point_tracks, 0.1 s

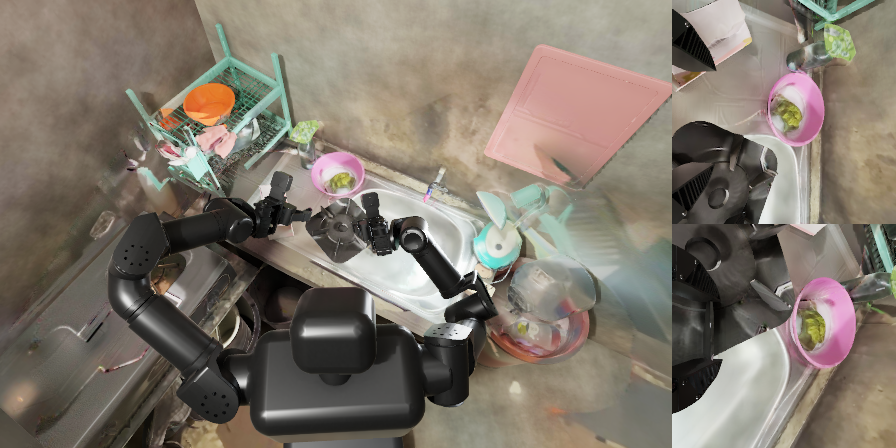R 99 -9 1335, -15 -21 97, 96 -24 10, 56. L -122 -59 1249, 34 -19 92, 89 40 -24, 83. Camera 1444, -2 -48 -88
0: (373.4, 228.9, 1.219)
1: (354.2, 224.0, 1.331)
2: (375.4, 218.7, 1.339)
10: (280.4, 211.6, 1.138)
11: (312.1, 211.8, 1.236)
12: (284.2, 199.3, 1.261)

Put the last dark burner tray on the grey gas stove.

0: (367.4, 222.9, 1.203)
1: (351.6, 217.7, 1.315)
2: (361.1, 214.3, 1.320)
10: (280.4, 211.6, 1.138)
11: (312.1, 211.8, 1.236)
12: (284.2, 199.3, 1.262)
